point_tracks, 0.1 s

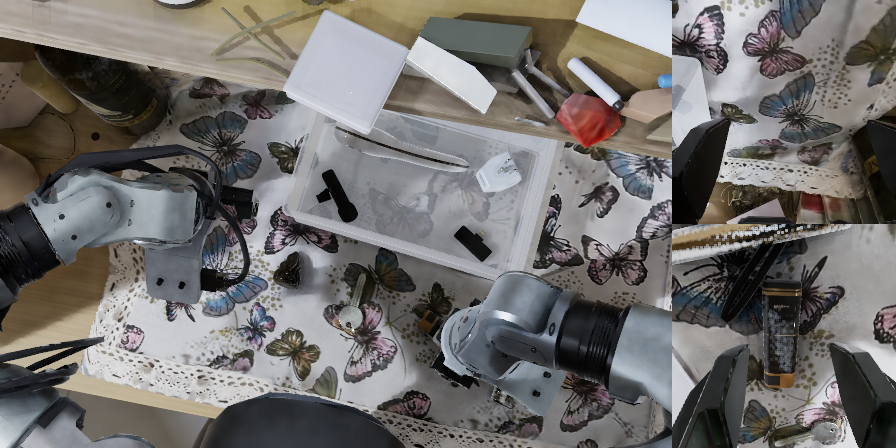R 128 127 784, 1 20 98, -57 81 -16, 44. L -132 -27 759, 3 -10 99, -99 -15 2, 81. Camera 832, 0 -15 -99
0: (479.1, 340.1, 0.667)
1: (474.7, 319.9, 0.789)
2: (441.6, 370.8, 0.779)
10: (176.1, 206.2, 0.640)
11: (156.2, 189.9, 0.760)
12: (254.7, 205.3, 0.758)

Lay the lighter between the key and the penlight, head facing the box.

0: (474.9, 338.3, 0.683)
1: (470.2, 315.5, 0.806)
2: (437.0, 365.4, 0.797)
10: (176.3, 206.4, 0.640)
11: (156.3, 189.9, 0.760)
12: (255.1, 205.5, 0.758)
